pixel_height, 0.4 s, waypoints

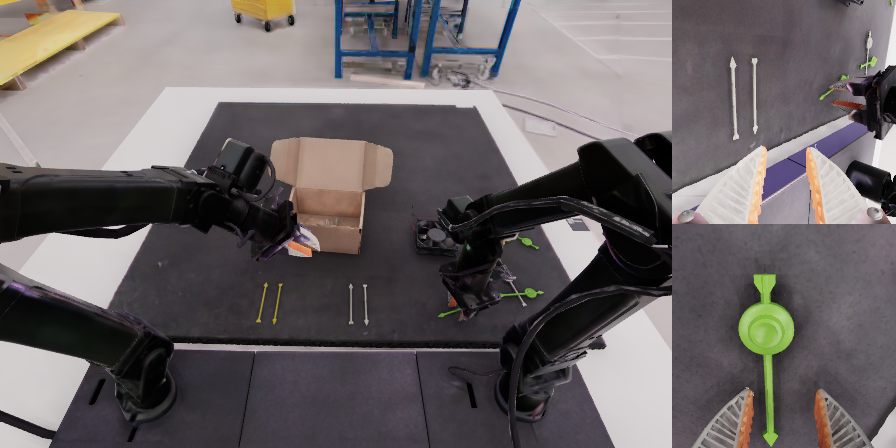R 242 610 395, 1 100 -2, 33 -2 -94, 31. L -44 474 432, 73 67 14, 67 -74 -1, 19. Camera 629, 0 69 72, 100 0 0

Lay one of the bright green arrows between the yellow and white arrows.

R456310011502500501501 L310248155500500500501
